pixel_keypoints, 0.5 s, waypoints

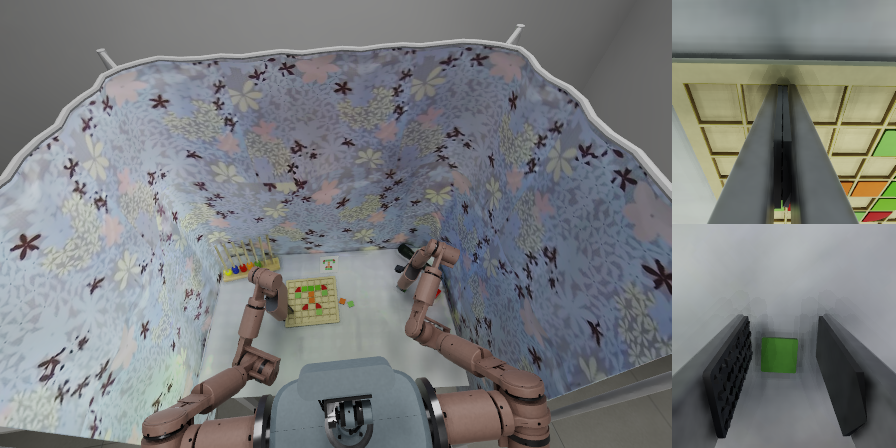R 287 258 1319, -14 55 82, 54 -66 53, 35. L -194 367 1266, 24 60 76, -10 -77 64, 0. Camera 1220, -3 -64 -77

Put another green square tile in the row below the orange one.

R573577511562600511567586510 L443613500454627500454634500
